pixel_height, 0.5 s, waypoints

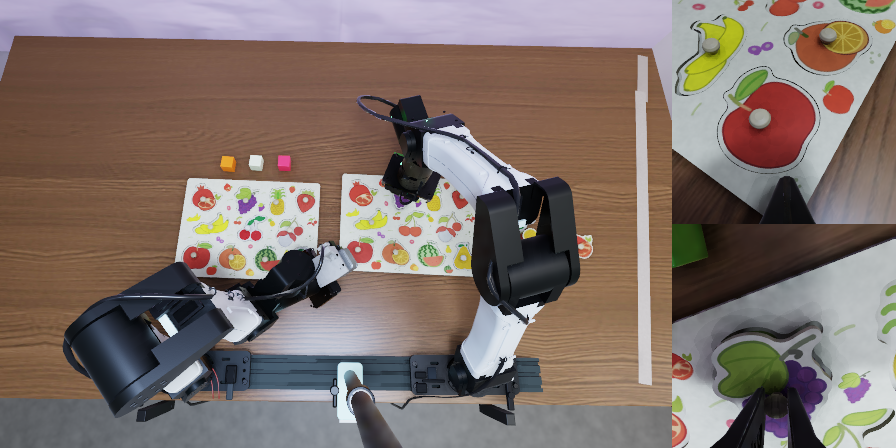R 155 769 301, 0 100 1, 92 1 -39, 11. L 23 776 144, 70 58 41, 50 0 -87, 0. Camera 795, 1 96 29, 100 -1 0

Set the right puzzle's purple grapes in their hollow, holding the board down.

R404194019498500500494 L337271001495499508500
